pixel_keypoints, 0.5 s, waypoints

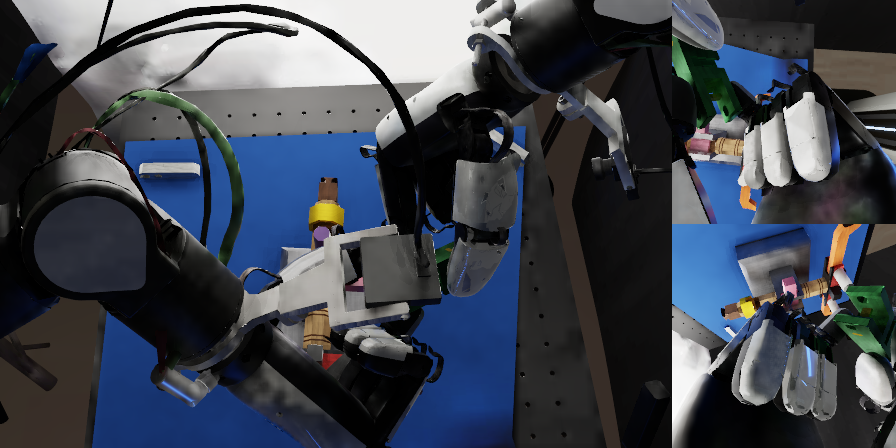R 76 33 503, -49 87 -10, 48 17 -86, 29, tips 46 101 66, 49 46 72, 27 75 4, 40 74 -11, 54 71 -26. L 50 47 491, 36 -40 85, 25 91 32, 25, tips 30 -100 71, 28 -51 74, 13 -73 13, 26 -76 -3, 41 -77 -15. Camera 684, 0 -46 -89

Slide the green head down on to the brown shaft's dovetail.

R682324495583523501631547486t500500500i500500500 L512749500573616492567580508m500500500
